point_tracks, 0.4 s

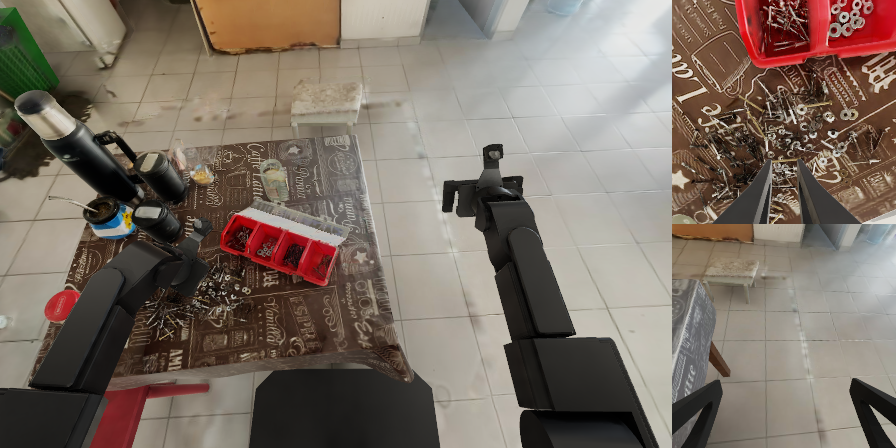R 292 -84 643, 8 -45 89, 99 -5 -12, 99. L -294 105 641, 3 24 97, 89 44 -14, 19. Base. Camera 704, 0 -50 -87
0: (493.1, 207.0, 0.536)
1: (443.1, 186.9, 0.650)
2: (500.9, 183.1, 0.636)
10: (166.4, 267.1, 0.525)
11: (206.3, 277.1, 0.638)
12: (191.4, 268.7, 0.644)
base: (0.000, 0.000, 0.000)

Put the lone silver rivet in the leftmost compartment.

0: (493.1, 207.1, 0.536)
1: (443.1, 187.0, 0.650)
2: (500.9, 183.2, 0.636)
10: (180.3, 279.7, 0.557)
11: (211.5, 302.1, 0.657)
12: (199.0, 292.0, 0.668)
